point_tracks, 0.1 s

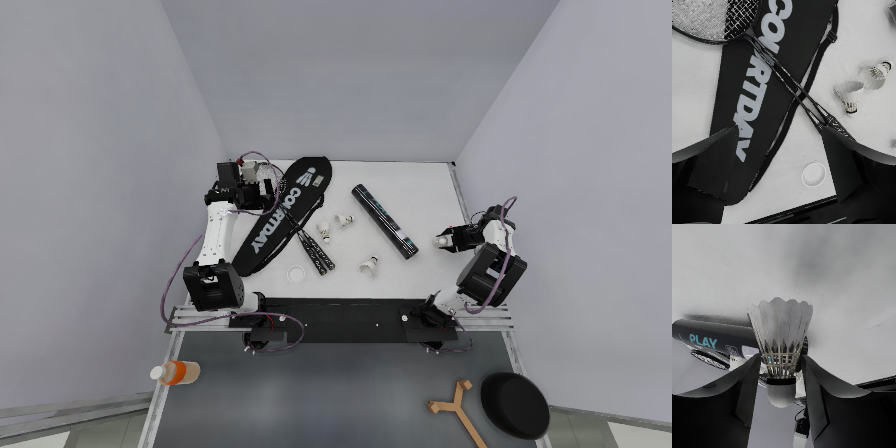R 409 68 974, -26 17 95, 20 97 -12, 39. L -262 -75 917, 24 -18 95, 97 0 -25, 86. Camera 965, 2 -51 -86
0: (464.7, 238.0, 0.860)
1: (439.8, 234.1, 0.978)
2: (443.6, 249.0, 0.971)
10: (244.6, 207.2, 0.803)
11: (277.2, 202.9, 0.904)
12: (251.0, 203.6, 0.930)

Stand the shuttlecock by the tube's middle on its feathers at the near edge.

0: (466.3, 244.5, 0.841)
1: (437.8, 246.5, 0.951)
2: (439.3, 259.1, 0.933)
